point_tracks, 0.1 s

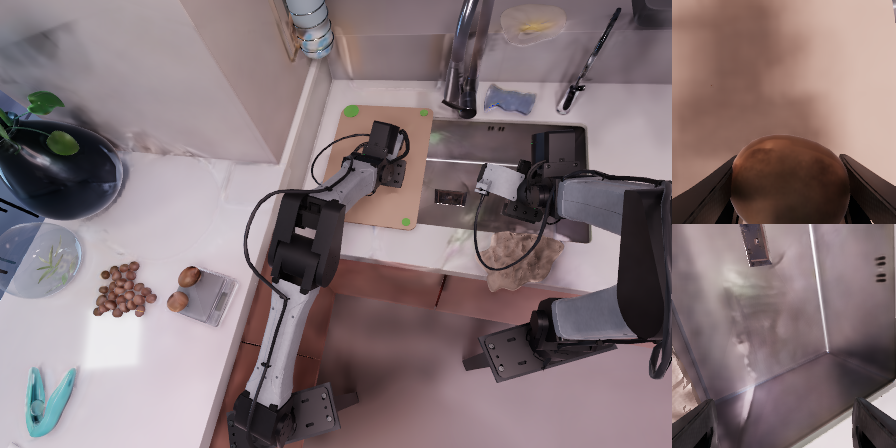R 386 -70 756, 18 -11 98, 27 -95 -16, 66. L 137 -138 928, 31 -13 94, 93 22 -28, 46. Camera 1080, -19 -40 -90
0: (539.2, 192.7, 0.639)
1: (510.7, 210.5, 0.763)
2: (525.1, 171.4, 0.749)
10: (379.6, 170.7, 0.815)
11: (401.2, 173.6, 0.919)
12: (376.4, 169.0, 0.937)

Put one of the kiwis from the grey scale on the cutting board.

0: (539.4, 192.7, 0.639)
1: (510.7, 210.4, 0.763)
2: (525.0, 171.5, 0.749)
10: (384.6, 173.1, 0.833)
11: (405.2, 175.4, 0.935)
12: (383.1, 170.8, 0.953)
